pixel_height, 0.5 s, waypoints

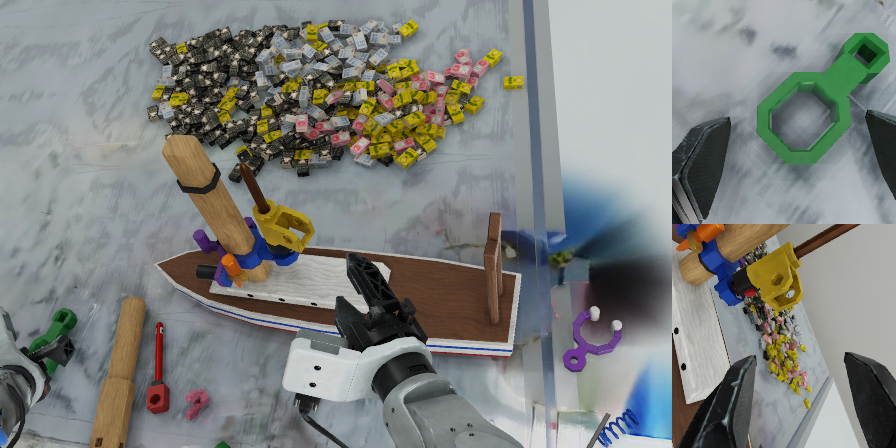R -106 540 310, -42 15 89, 40 -85 34, 47. L -536 713 347, -30 71 63, 90 0 43, 73. Camera 717, -17 81 56, 98 21 0

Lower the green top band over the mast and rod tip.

R348284177500500500501 L042359000500502501501
